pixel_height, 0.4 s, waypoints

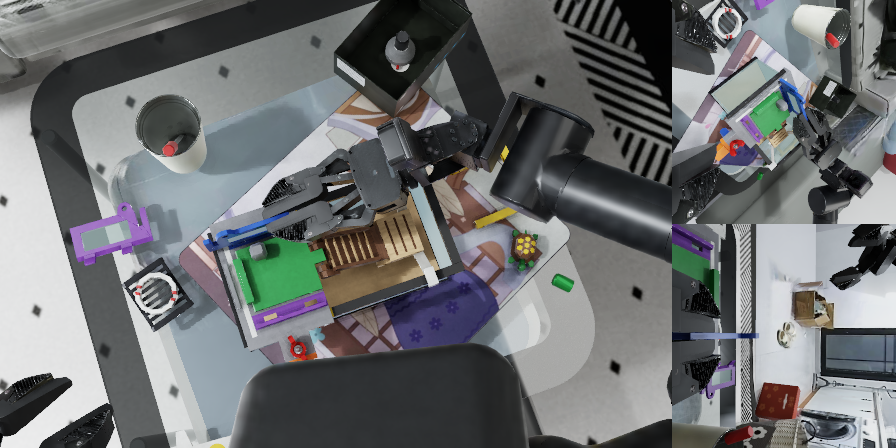R -73 999 223, -91 25 -32, -33 0 94, 6. L -265 909 11, 62 52 58, 78 -49 -39, 62. Camera 1174, 0 98 21, 100 0 0

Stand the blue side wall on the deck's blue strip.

R279219165500500500494 L087395265500500500501
